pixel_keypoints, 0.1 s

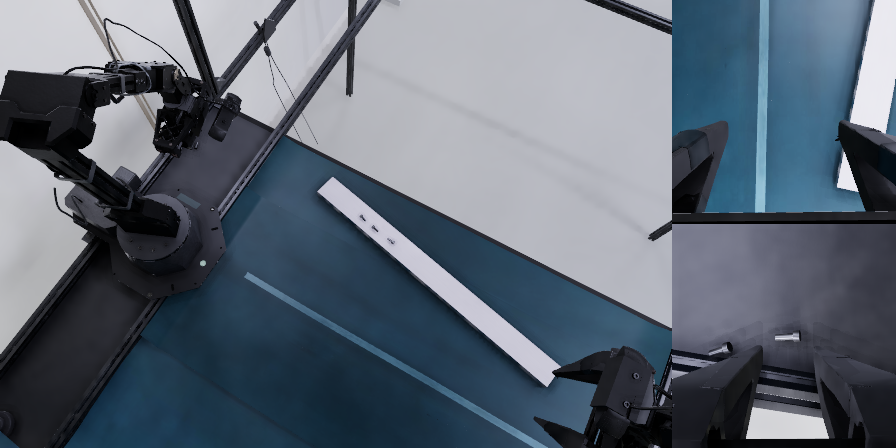R -288 -172 1062, 0 35 94, -32 89 -33, 27. L 288 229 695, -55 1 84, 49 -81 33, 62. Camera 950, 0 -38 -93

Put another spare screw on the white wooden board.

R345327515366363514355395511 L812802500729716501705806499
